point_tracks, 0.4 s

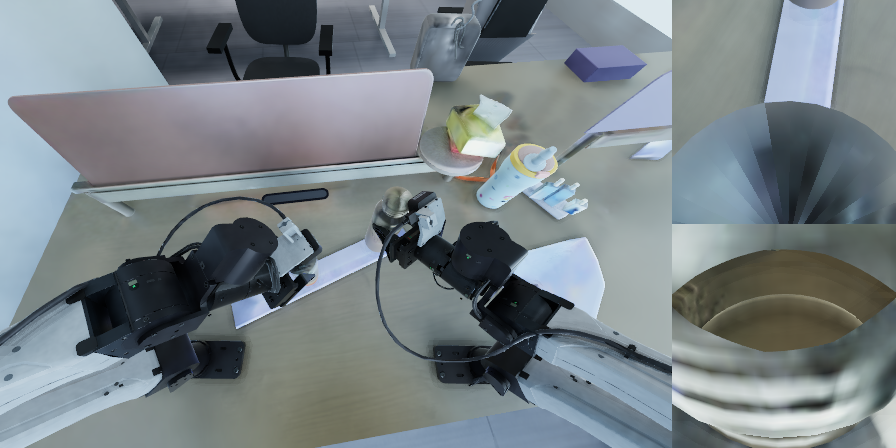R 113 -8 454, -56 -54 63, 80 -53 27, 68. L -71 81 434, 49 1 87, 59 73 -34, 60. Camera 578, 1 -44 -90
0: (440.0, 256.4, 0.379)
1: (374.3, 231.4, 0.442)
2: (405.5, 209.2, 0.466)
10: (249.9, 277.3, 0.330)
11: (311.5, 281.3, 0.420)
12: (289.8, 249.3, 0.448)

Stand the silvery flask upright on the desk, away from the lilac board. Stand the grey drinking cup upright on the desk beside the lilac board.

0: (440.5, 257.7, 0.378)
1: (375.1, 232.3, 0.442)
2: (404.7, 210.7, 0.464)
10: (249.7, 277.6, 0.329)
11: (310.9, 281.0, 0.420)
12: (290.3, 250.4, 0.447)
